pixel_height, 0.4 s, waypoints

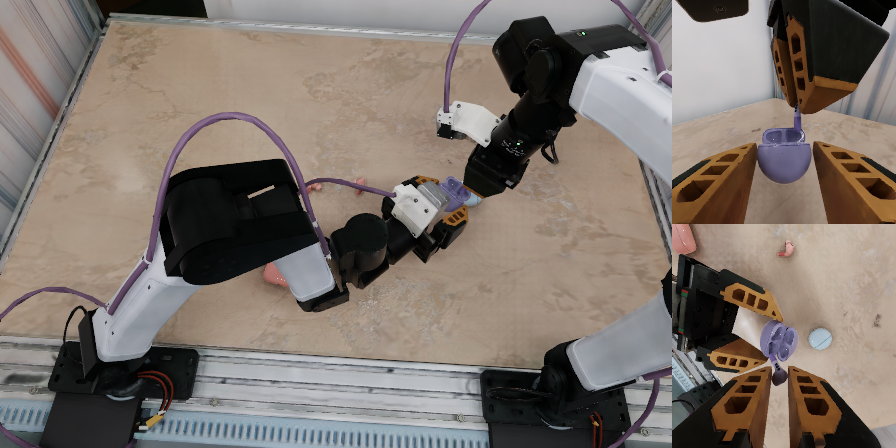R 215 564 387, -21 98 5, 50 6 86, 14. L 179 607 383, 77 -3 64, 64 1 -77, 49. Camera 716, 2 87 48, 100 -2 0

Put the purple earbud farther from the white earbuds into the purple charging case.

R471183141495501500496 L446198109500500500496
